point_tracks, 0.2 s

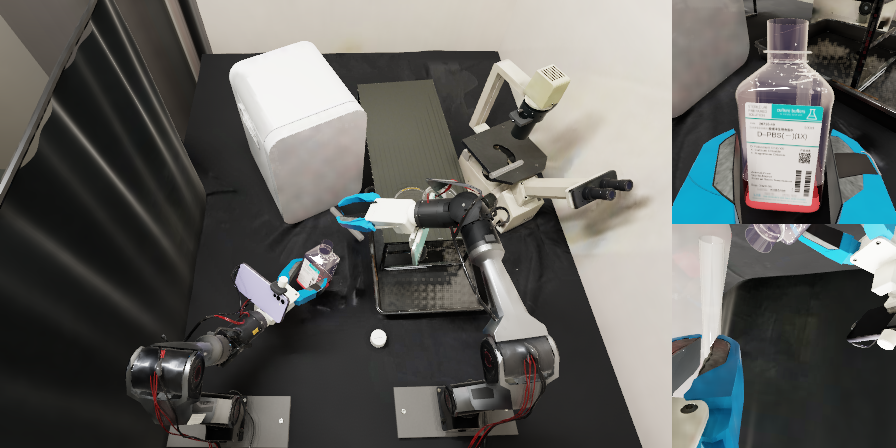R 13 -23 902, -79 3 62, -35 80 -48, 11. L -62 128 1049, 60 -44 67, 77 55 -32, 77. Camera 1052, -1 -51 -86
0: (387.0, 211.3, 0.828)
1: (343.9, 208.6, 0.909)
2: (339.3, 219.1, 0.895)
10: (281.6, 297.3, 0.969)
11: (326.5, 282.8, 1.034)
12: (299.3, 261.3, 1.065)

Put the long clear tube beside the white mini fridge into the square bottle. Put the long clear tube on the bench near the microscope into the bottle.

0: (387.0, 211.2, 0.828)
1: (343.7, 209.1, 0.908)
2: (339.6, 218.5, 0.895)
10: (278.4, 302.7, 0.971)
11: (322.9, 289.3, 1.039)
12: (297.0, 268.1, 1.070)
